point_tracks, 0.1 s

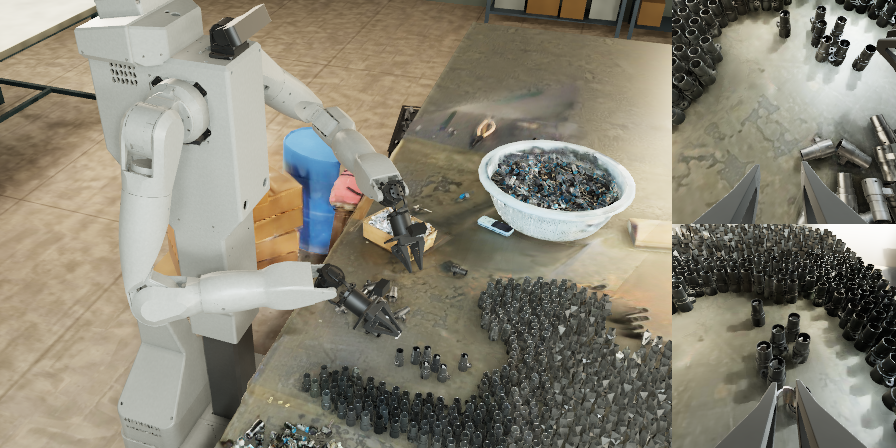R 149 266 1779, 80 58 -17, -48 45 -75, 14. L 211 116 1921, 29 95 -13, -92 23 -33, 30. Camera 1310, 0 -83 -56
0: (357.1, 302.5, 1.799)
1: (399.0, 327.4, 1.791)
2: (393.2, 335.1, 1.766)
10: (401.4, 224.6, 1.937)
11: (406.6, 269.5, 1.913)
12: (423.0, 264.9, 1.929)

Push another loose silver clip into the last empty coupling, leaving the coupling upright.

0: (357.9, 306.4, 1.796)
1: (399.5, 331.8, 1.787)
2: (394.3, 338.8, 1.765)
10: (401.4, 224.6, 1.937)
11: (406.4, 269.6, 1.913)
12: (423.2, 264.8, 1.929)
